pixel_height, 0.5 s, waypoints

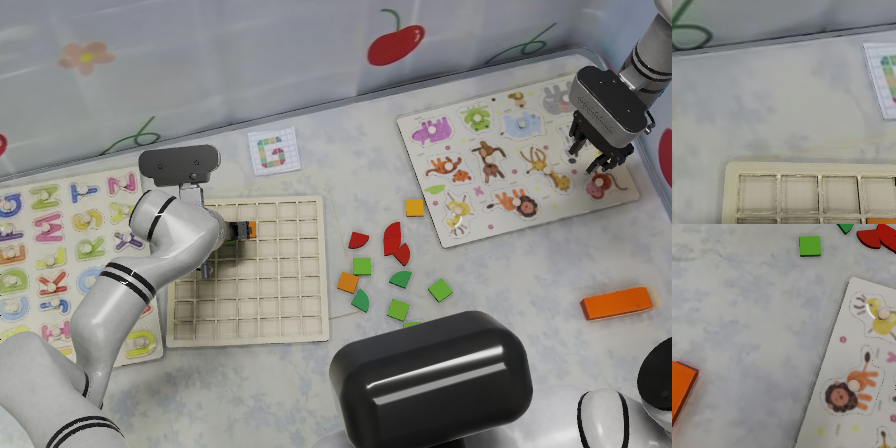R 339 1080 538, -14 98 -10, -60 0 80, 30. L -159 1184 463, 6 94 33, 99 -8 6, 24. Camera 1212, 0 93 37, 100 0 0

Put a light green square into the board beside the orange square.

R587154132500500500499 L225230023500500500496
